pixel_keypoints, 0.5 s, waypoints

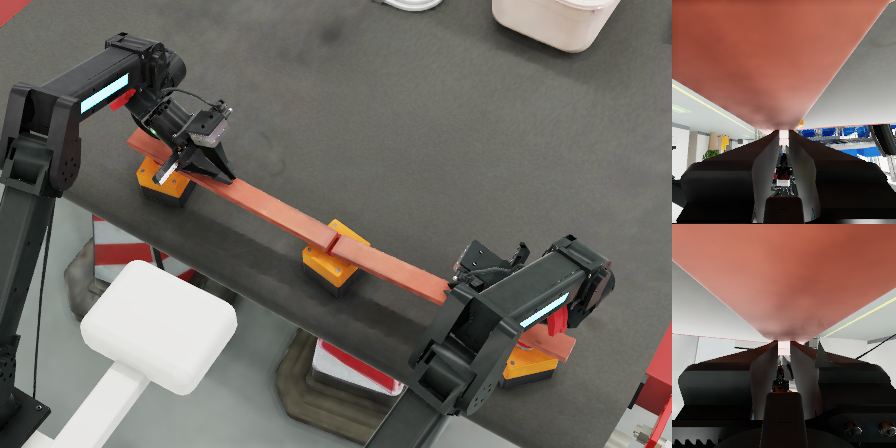R 167 94 1479, -70 -6 71, -50 75 -43, 10. L -166 -73 1597, 70 66 27, 52 -73 44, 8. Camera 1350, 0 -58 -81

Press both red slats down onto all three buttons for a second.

R688618504623598504615620506 L334353505395429507385444508
